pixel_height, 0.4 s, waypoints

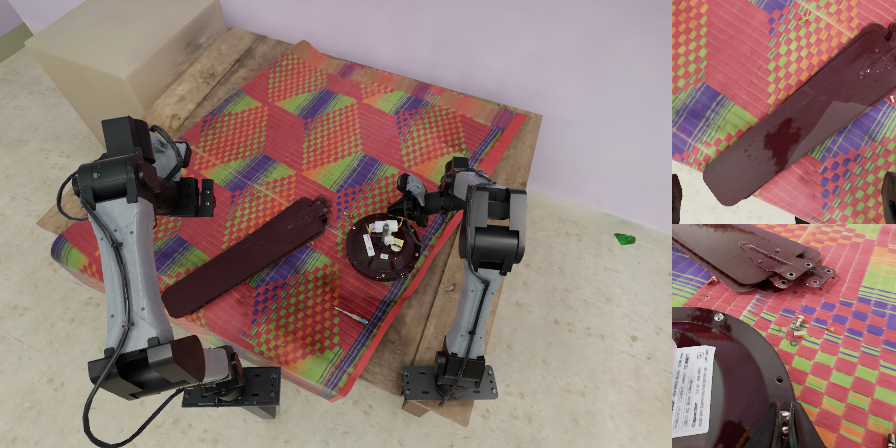R 129 845 569, -87 48 15, 17 1 99, 7. L -302 598 427, -1 88 48, 100 1 0, 98. Camera 923, -2 85 53, 100 2 0

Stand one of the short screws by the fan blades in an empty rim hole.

R394209080502501503494 L186202326500500500500
